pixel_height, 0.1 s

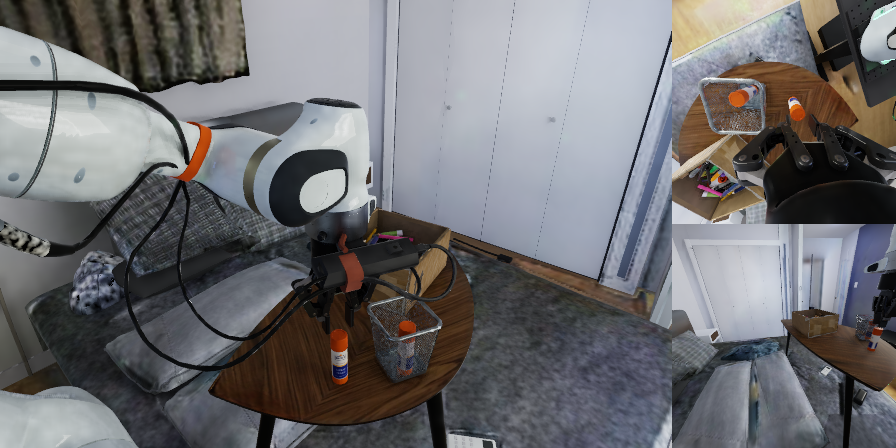R -8 450 542, -1 100 0, -92 -1 -39, 38. Camera 570, -1 45 89, 100 2 0

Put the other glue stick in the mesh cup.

R337322120499503498499
